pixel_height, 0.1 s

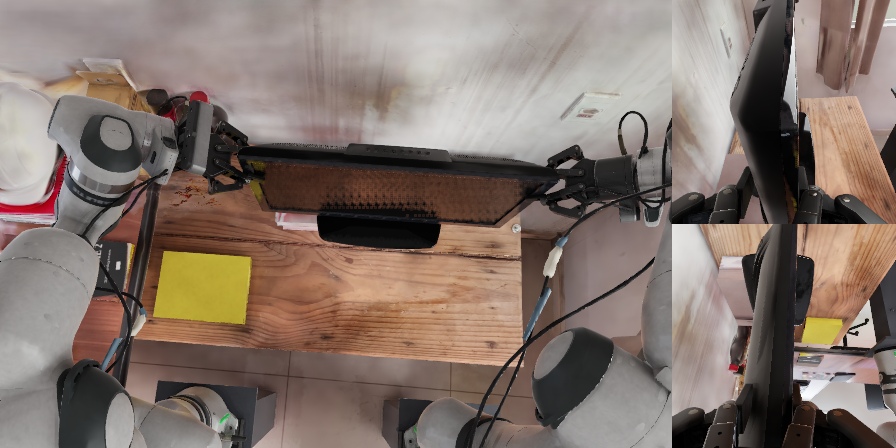R 370 951 327, -82 57 7, -5 5 -100, 37. L -148 949 366, 82 58 -2, -7 6 -100, 40. Camera 1401, 0 97 26, 100 0 0

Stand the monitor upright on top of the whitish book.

R522178451501502500464 L250160450499501500461
